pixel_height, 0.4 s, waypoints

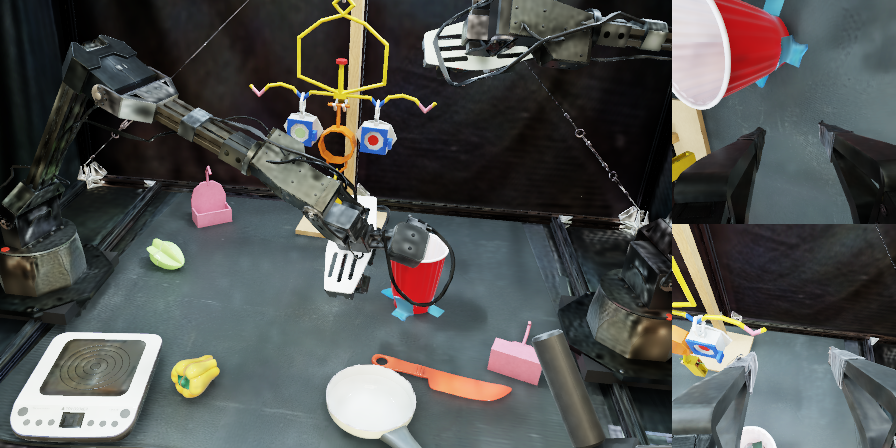R 201 233 935, 2 45 89, 100 -8 2, 53. L 63 521 807, 33 81 48, -23 56 -80, 40. Camera 618, 2 47 88, 100 -4 0

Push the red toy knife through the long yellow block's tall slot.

R466068385500500500499 L408317086440506512502
